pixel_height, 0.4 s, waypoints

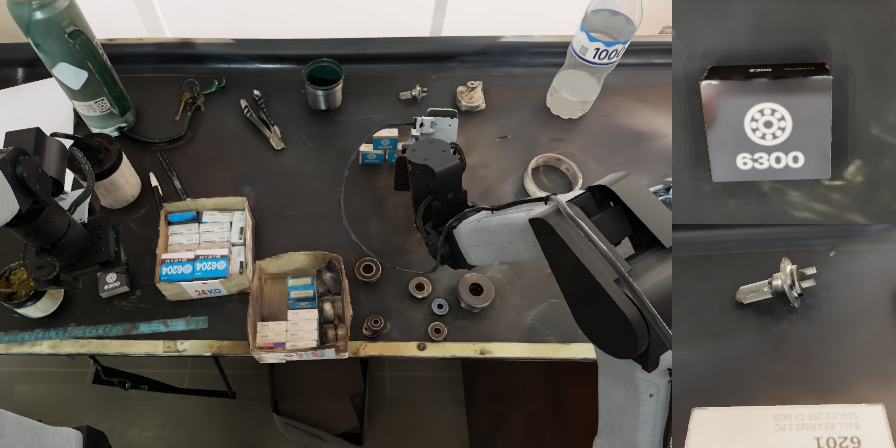R 126 633 507, 4 32 95, 100 1 -5, 36. L -364 639 284, -1 100 1, 95 0 31, 67. Camera 708, -3 87 49, 100 3 0

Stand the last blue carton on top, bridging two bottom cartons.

R419143065498497500496 L100273069500500500501
